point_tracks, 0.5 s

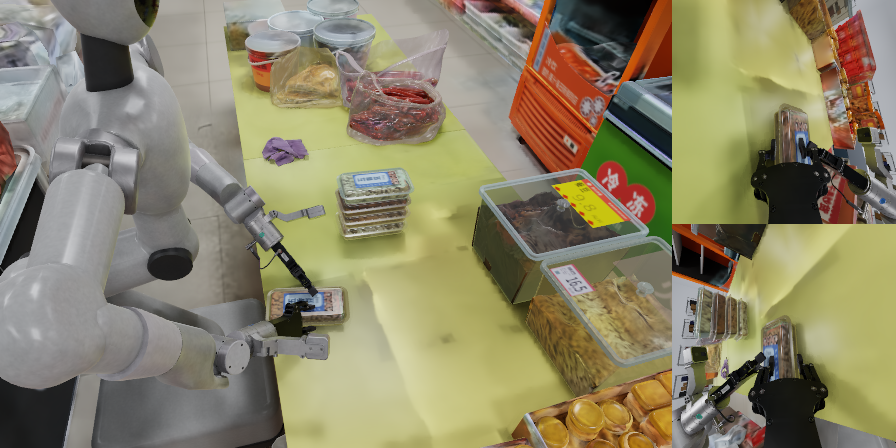R -62 211 1003, 55 -7 83, 3 100 6, 42. L -58 153 1063, 63 77 -4, 5 -9 -99, 42. Camera 887, 0 -72 -70
0: (272.3, 333.1, 0.903)
1: (307.8, 305.0, 1.001)
2: (308.7, 332.2, 1.005)
10: (279.5, 249.4, 1.068)
11: (311.3, 289.4, 1.032)
12: (311.5, 288.1, 1.094)

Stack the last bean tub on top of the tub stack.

0: (271.2, 325.3, 0.889)
1: (307.1, 298.9, 0.987)
2: (308.1, 322.7, 0.991)
10: (277.3, 243.8, 1.050)
11: (309.0, 284.5, 1.017)
12: (309.4, 283.8, 1.070)
